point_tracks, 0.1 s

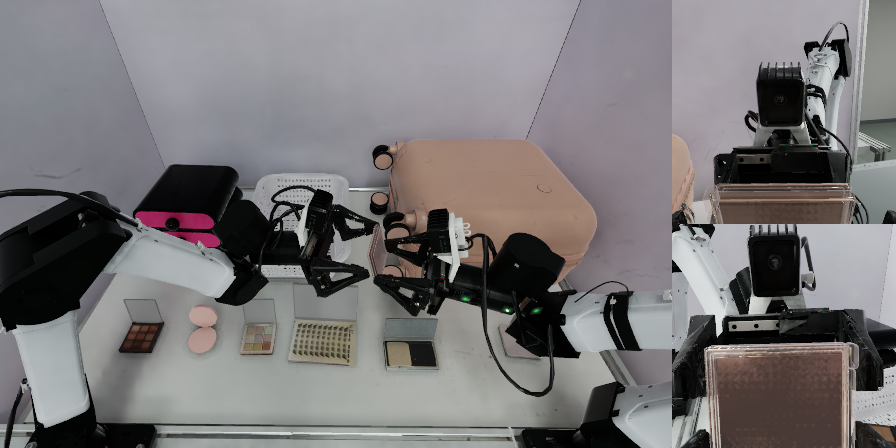R 76 59 527, -96 -24 12, 25 -64 73, 68. L 47 37 514, 94 -2 -34, -25 65 -72, 91. Camera 682, 0 -75 -67
0: (464.4, 283.1, 0.513)
1: (381.2, 284.4, 0.495)
2: (389.7, 242.9, 0.559)
10: (295.2, 248.0, 0.555)
11: (359.8, 276.6, 0.474)
12: (373.5, 224.3, 0.554)

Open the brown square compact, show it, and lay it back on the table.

0: (464.4, 283.1, 0.513)
1: (381.8, 281.4, 0.499)
2: (389.2, 245.2, 0.555)
10: (295.2, 248.0, 0.555)
11: (362.4, 266.6, 0.488)
12: (371.5, 232.0, 0.541)
